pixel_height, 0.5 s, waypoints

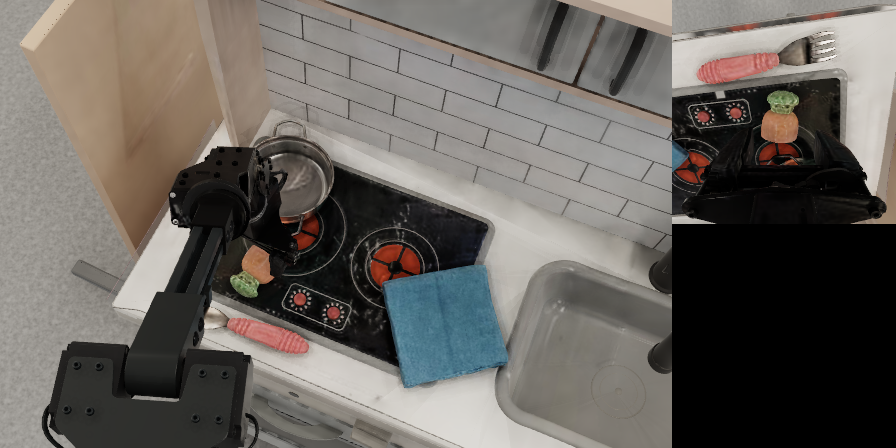R -79 759 343, 1 100 1, -86 0 51, 51. Camera 820, 0 90 44, 100 0 0

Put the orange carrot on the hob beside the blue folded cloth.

R262263025500500500500
